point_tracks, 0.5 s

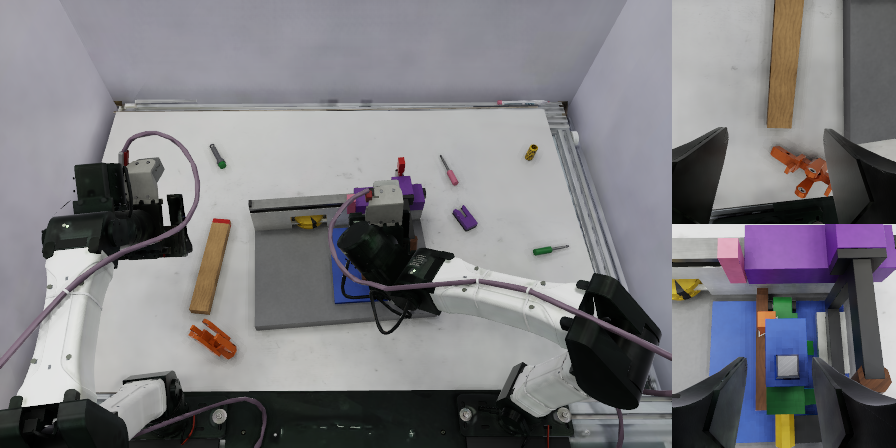R 74 26 927, -3 -49 87, 100 -6 0, 49. L -296 37 873, 12 -6 99, 99 -6 -13, 74. Camera 954, 0 -52 -86
0: (383.3, 275.4, 0.823)
1: (357.3, 239.0, 0.927)
2: (394.6, 236.8, 0.927)
10: (129.8, 253.3, 0.754)
11: (191.9, 243.7, 0.867)
12: (141.2, 246.5, 0.879)

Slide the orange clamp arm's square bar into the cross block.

0: (405.3, 265.7, 0.772)
1: (376.7, 231.8, 0.881)
2: (416.8, 228.6, 0.878)
10: (161.9, 272.5, 0.760)
11: (214.8, 266.6, 0.878)
12: (166.6, 290.3, 0.877)
